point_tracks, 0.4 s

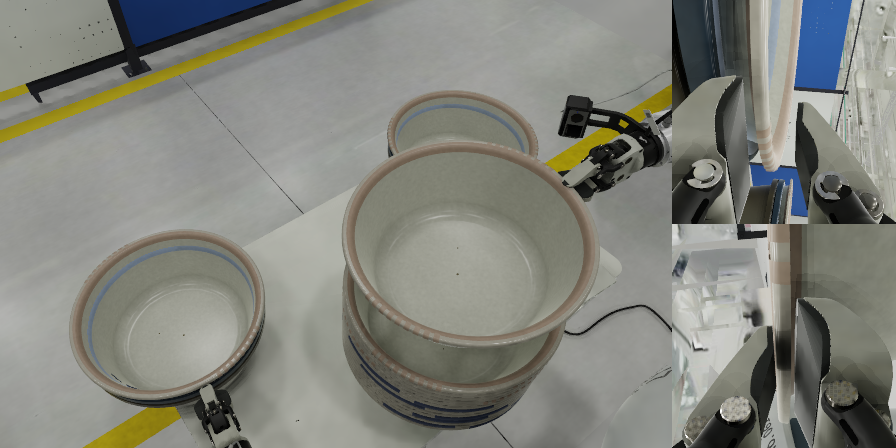R 351 -60 803, -89 42 -16, 12 57 81, 8. L -213 285 890, -49 -59 64, -7 -70 -71, 20. Camera 1043, 0 -62 -78
0: (632.7, 152.4, 0.822)
1: (571.1, 178.1, 0.791)
2: (566.7, 190.0, 0.814)
10: (235.2, 457.1, 0.813)
11: (205.5, 388.9, 0.876)
12: (211.2, 400.2, 0.904)

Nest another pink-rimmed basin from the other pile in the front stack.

0: (633.2, 151.7, 0.821)
1: (571.2, 178.9, 0.793)
2: (568.0, 187.4, 0.809)
10: (235.8, 457.0, 0.815)
11: (206.2, 388.9, 0.878)
12: (211.9, 400.5, 0.906)
